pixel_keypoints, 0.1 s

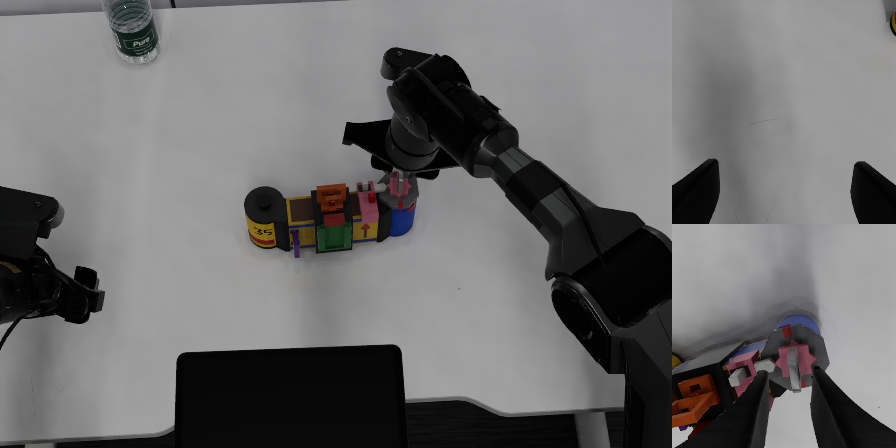R 75 -68 1152, -7 23 97, 98 20 2, 22. L -291 59 1054, 11 -2 99, 97 19 -11, 68. Camera 1144, 0 -45 -89

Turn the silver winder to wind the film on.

R580363504549408503580418503 L175597501266597501183571501
